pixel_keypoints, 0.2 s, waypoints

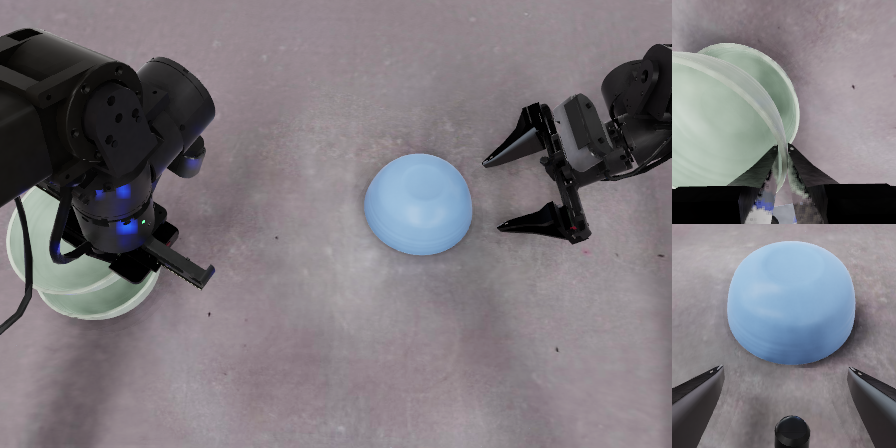R 197 -37 674, -79 34 51, -5 -86 50, 89. L -201 36 533, -24 42 87, 85 53 -2, 6. Camera 604, 0 -49 -87

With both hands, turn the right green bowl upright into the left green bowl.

R764394500671510502654403498 L279472502300565501282549501
